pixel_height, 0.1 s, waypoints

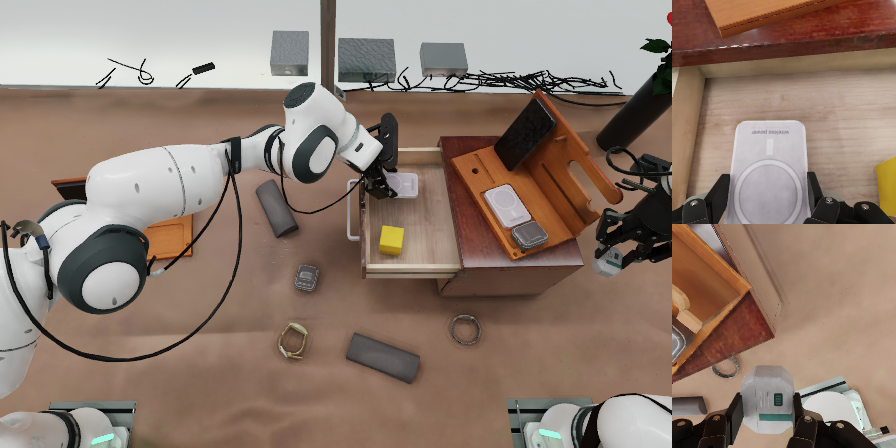R 535 714 296, -12 97 -21, 90 2 -43, 44. L 157 851 541, 62 78 -4, -7 0 -100, 66. Camera 1021, 2 89 45, 100 -2 0

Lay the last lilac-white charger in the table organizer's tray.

R615250337499496498460 L393183170499500499460
